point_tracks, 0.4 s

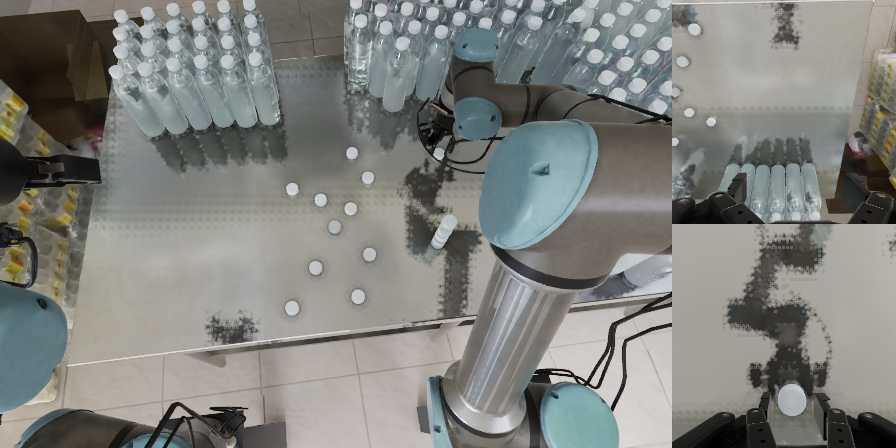R 260 -187 1001, 2 43 90, -99 11 -3, 42. L -360 -59 535, -3 -5 100, -99 10 -3, 87. Camera 866, -2 -42 -91
0: (452.8, 116.0, 0.893)
1: (453.4, 147.1, 1.002)
2: (428.6, 149.8, 1.000)
10: (-11.8, 171.5, 0.415)
11: (22.0, 182.9, 0.533)
12: (104.1, 175.1, 0.536)

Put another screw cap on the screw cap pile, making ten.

0: (451.1, 120.0, 0.905)
1: (451.8, 150.3, 1.015)
2: (427.5, 152.9, 1.013)
